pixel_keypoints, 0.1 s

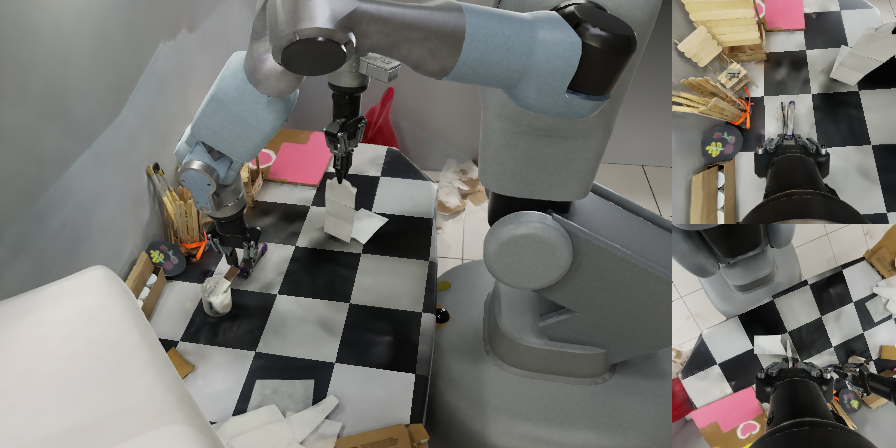R 11 -84 1265, -6 85 52, -56 40 -72, 8. L -168 82 1250, 6 63 77, 97 15 -20, 23. Camera 817, 0 -81 -59

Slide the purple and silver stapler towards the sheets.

R509345495508432493502438497 L397505500418570500399564499
